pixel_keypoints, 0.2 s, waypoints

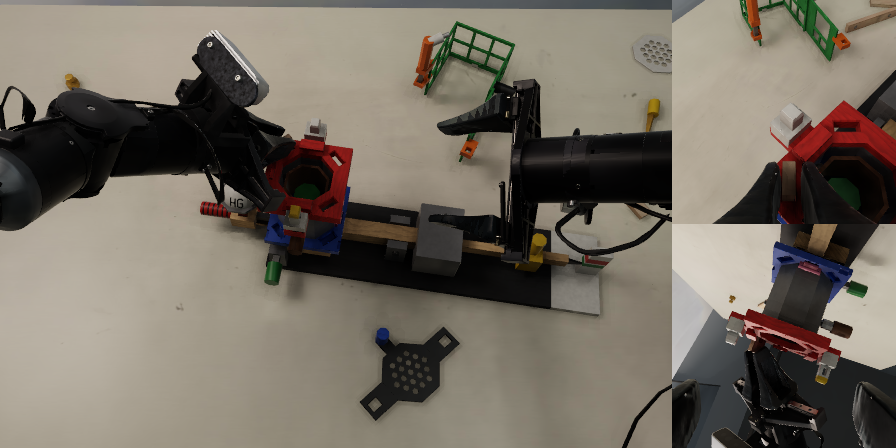R 109 -48 584, -82 -2 57, -11 98 -14, 86. L -61 -87 639, 61 -11 78, 58 73 -35, 13. Camera 705, 1 -44 -90

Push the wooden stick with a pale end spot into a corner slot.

R743419500617344500608510499 L351377500449389502436365498
